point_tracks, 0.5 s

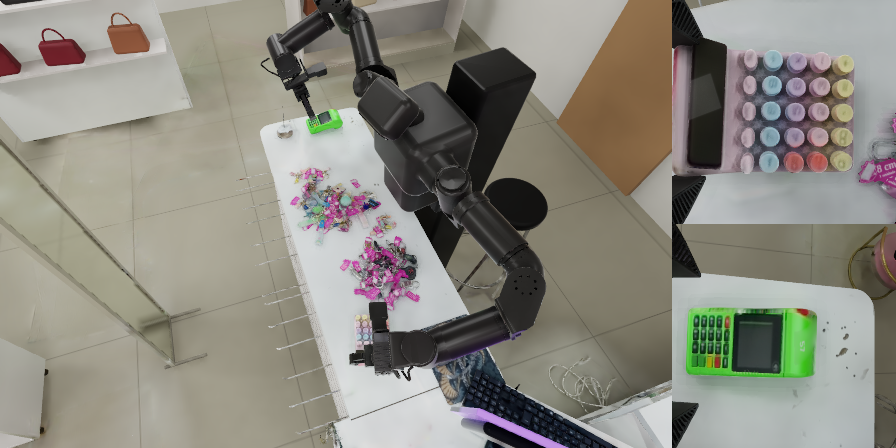R -107 -472 1703, 26 47 85, 31 79 -53, 100. L 114 397 1157, 1 41 91, 100 -3 1, 102. Camera 1226, 0 -56 -83
0: (301.7, 92.8, 1.602)
1: (307.2, 104.8, 1.735)
2: (315.0, 122.8, 1.672)
10: (379.0, 356.3, 1.048)
11: (396.2, 360.0, 1.158)
12: (354.1, 361.5, 1.157)

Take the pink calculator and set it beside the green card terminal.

0: (301.7, 92.8, 1.602)
1: (307.2, 104.8, 1.735)
2: (315.1, 122.8, 1.672)
10: (380.9, 349.3, 1.040)
11: (391.0, 354.0, 1.150)
12: (362.5, 354.9, 1.149)
